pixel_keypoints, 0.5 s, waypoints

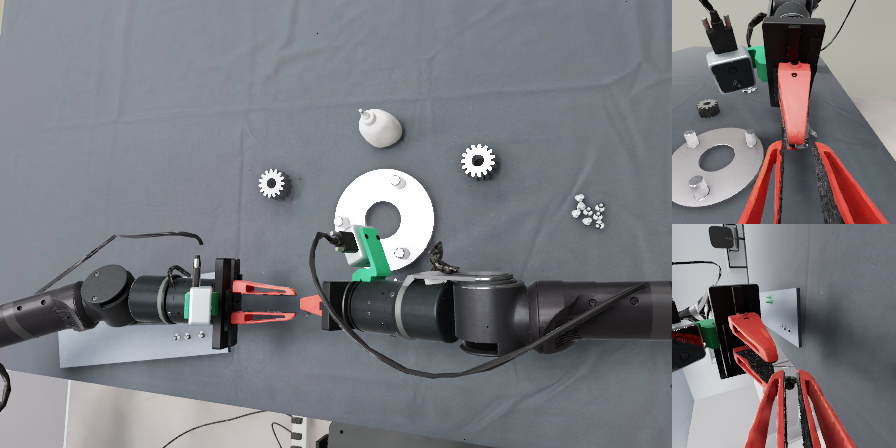R -29 97 644, -73 3 68, 68 7 73, 8. L -60 96 654, 97 1 -22, -3 100 -8, 20. Camera 703, -36 -8 -93

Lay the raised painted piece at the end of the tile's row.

R556633500470622505482620496 L372615499463634499463609496
